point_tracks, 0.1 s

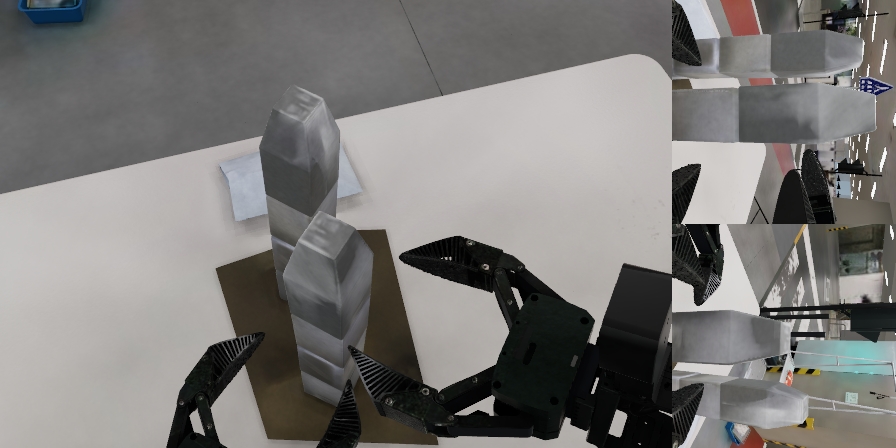R 22 59 495, -85 -28 46, 49 -76 44, 85. L -22 112 560, 48 -66 58, 87 42 -24, 85. Camera 745, 0 -50 -87
0: (513.1, 355.9, 0.440)
1: (331.6, 355.5, 0.472)
2: (394.2, 247.1, 0.518)
10: (234.4, 468.9, 0.490)
11: (364.0, 378.1, 0.547)
12: (261.8, 322.3, 0.572)

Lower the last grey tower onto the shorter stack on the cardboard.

0: (529.5, 364.4, 0.436)
1: (345.4, 363.4, 0.467)
2: (407.0, 253.4, 0.514)
10: (226.3, 484.6, 0.486)
11: (357.5, 391.7, 0.544)
12: (255.3, 335.1, 0.569)
